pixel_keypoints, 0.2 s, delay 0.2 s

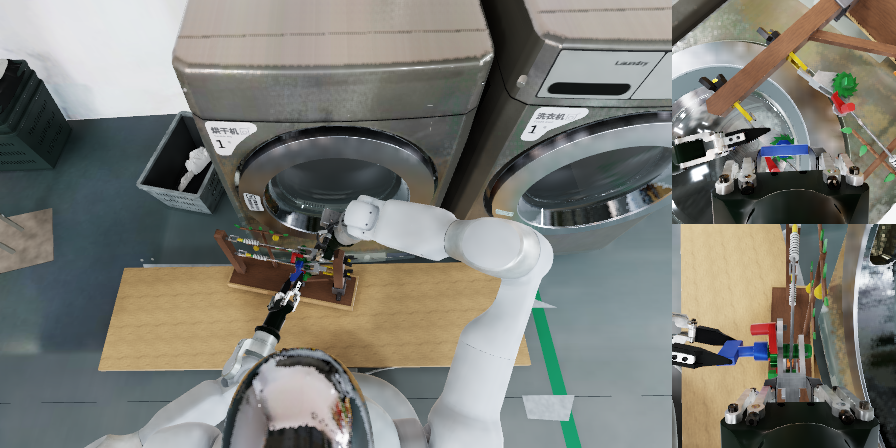R -63 90 1159, -45 35 82, 17 -87 47, 30. L -114 153 1131, 34 -74 58, -63 27 72, 52. Camera 1491, -2 -47 -88

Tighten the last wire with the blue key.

R497526500478550506479541494 L445633492456579482464578512
